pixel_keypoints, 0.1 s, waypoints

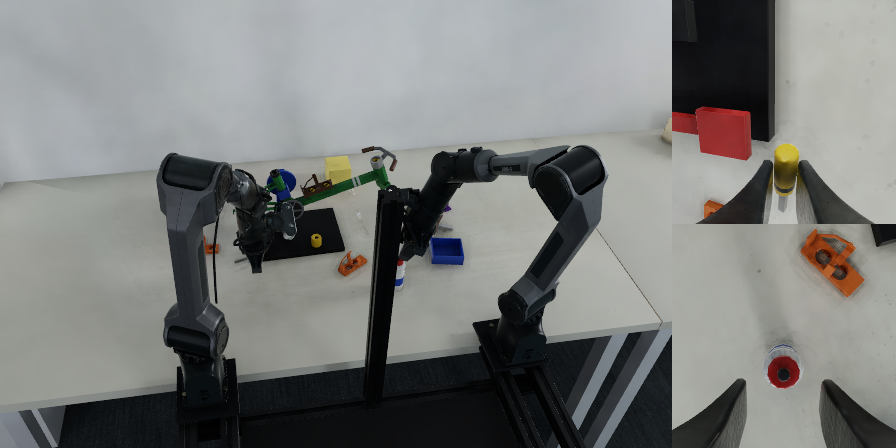R 144 48 1283, -33 69 64, 10 -65 75, 40. L -178 63 1354, -6 53 85, 16 84 -51, 12. Camera 1000, 2 -75 -66

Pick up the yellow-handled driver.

R593473500568551498569519501 L426498493437538502434526496
